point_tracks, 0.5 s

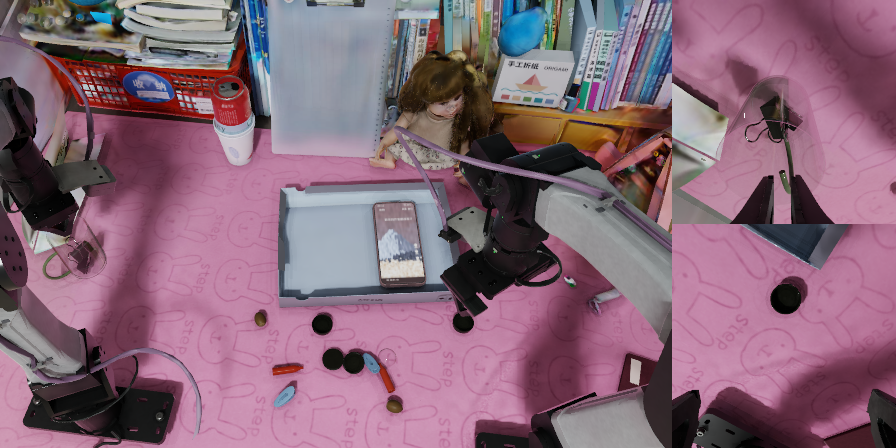R 209 92 785, 0 58 82, 84 -44 32, 89. L -416 4 875, -2 57 82, 62 65 -44, 8. Camera 834, 0 -58 -81
0: (511.4, 243.2, 0.687)
1: (458.8, 311.2, 0.768)
2: (518.9, 273.0, 0.802)
10: (29.0, 176.4, 0.776)
11: (66.2, 232.7, 0.868)
12: (58.6, 220.5, 0.881)

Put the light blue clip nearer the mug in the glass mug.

0: (511.4, 243.2, 0.687)
1: (458.5, 311.4, 0.768)
2: (519.2, 272.9, 0.803)
10: (104.8, 223.0, 0.729)
11: (140.8, 284.3, 0.814)
12: (122.3, 260.4, 0.837)
